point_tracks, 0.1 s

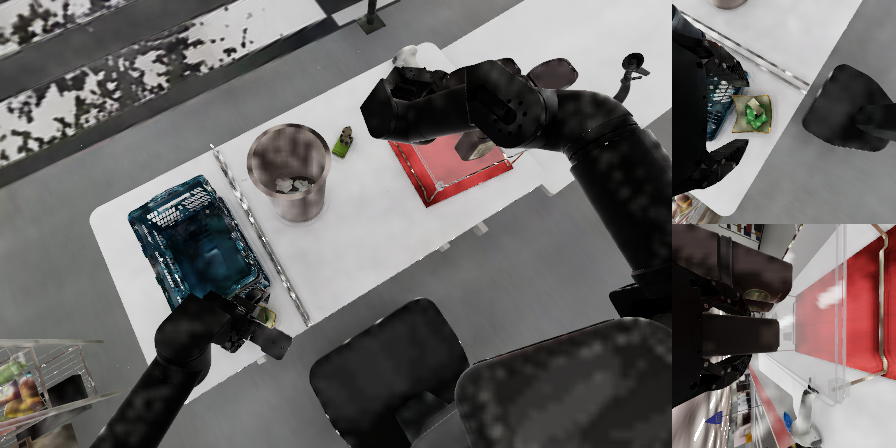R 309 -317 876, 78 -18 60, -42 -86 28, 65. L -203 235 870, 0 30 95, -48 84 -26, 96. Camera 956, 0 -30 -95
0: (431.4, 93.4, 0.804)
1: (470.7, 108.4, 0.864)
2: (452.8, 82.2, 0.888)
10: (239.9, 318.0, 0.755)
11: (239.9, 342.1, 0.855)
12: (265.2, 299.0, 0.885)

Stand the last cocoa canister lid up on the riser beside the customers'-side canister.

0: (431.0, 93.7, 0.807)
1: (468.7, 105.9, 0.869)
2: (453.9, 84.4, 0.888)
10: (240.8, 318.1, 0.758)
11: (240.6, 342.6, 0.857)
12: (266.2, 299.2, 0.887)
